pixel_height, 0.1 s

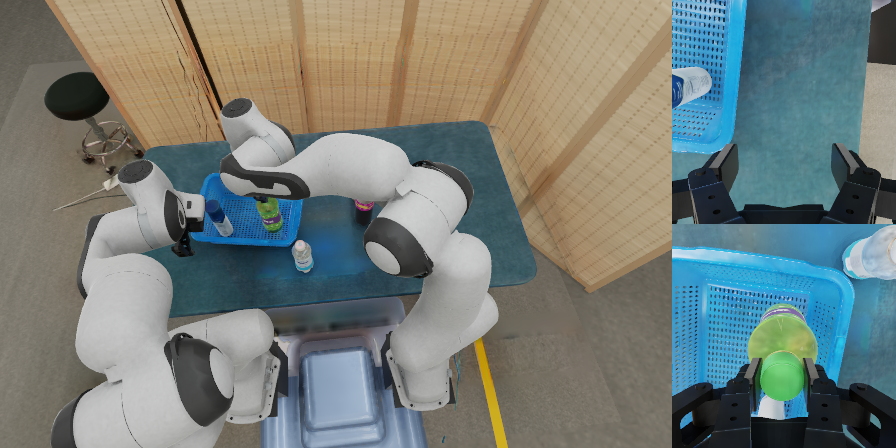R -228 903 597, -1 100 -2, 7 -2 -100, 28. L -420 919 452, -2 100 1, 10 2 -100, 64. Camera 1162, -2 88 48, 100 2 0

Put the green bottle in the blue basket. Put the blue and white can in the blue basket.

R265197237502503499472 L191243241498502498501
